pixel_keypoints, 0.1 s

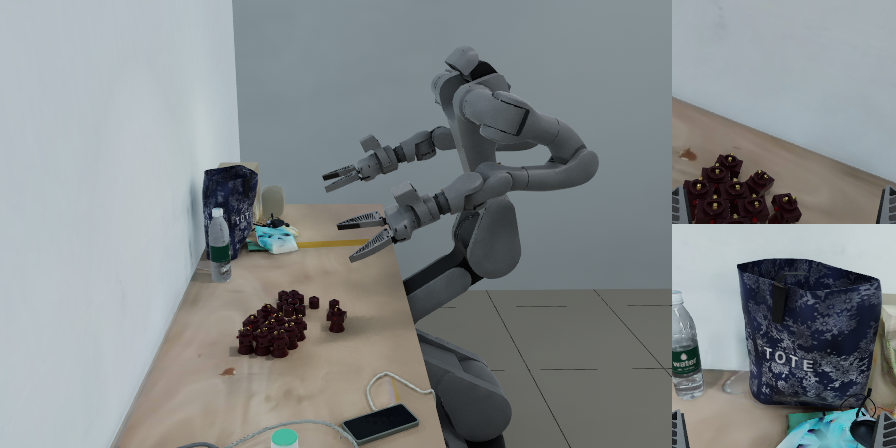R -29 -134 2148, -93 37 6, -8 -35 94, 119. L 27 45 1644, -93 38 2, -22 -59 77, 119. Camera 853, 0 -94 -34

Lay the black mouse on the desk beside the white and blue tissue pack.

R524419502491449503489431503 L556503500505505501518556500
